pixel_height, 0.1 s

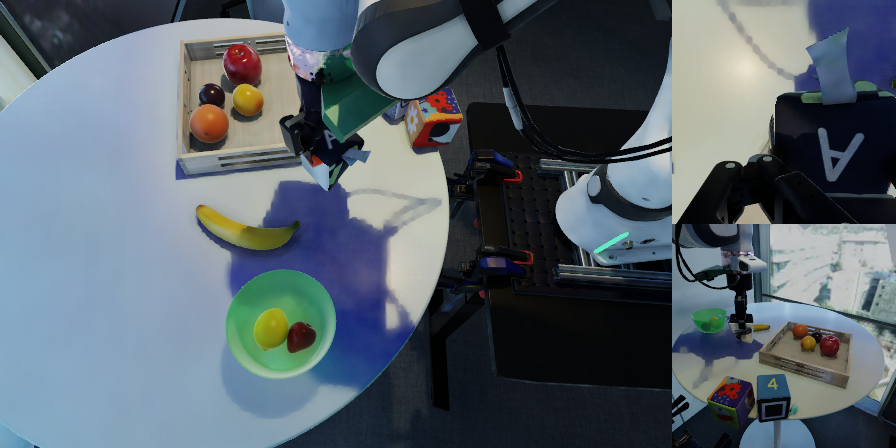R -5 540 411, 3 100 -1, -77 2 -63, 71. Camera 676, 1 89 45, 100 -1 0

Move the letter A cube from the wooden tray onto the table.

R342161136500481504478
